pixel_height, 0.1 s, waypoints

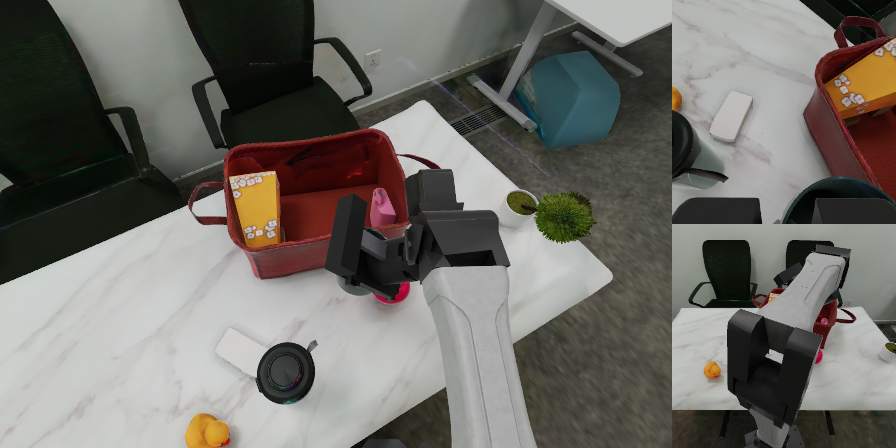R 29 531 211, -69 70 18, 17 -7 98, 5. Camera 775, 0 86 51, 100 0 0

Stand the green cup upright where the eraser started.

R354316194502483503495
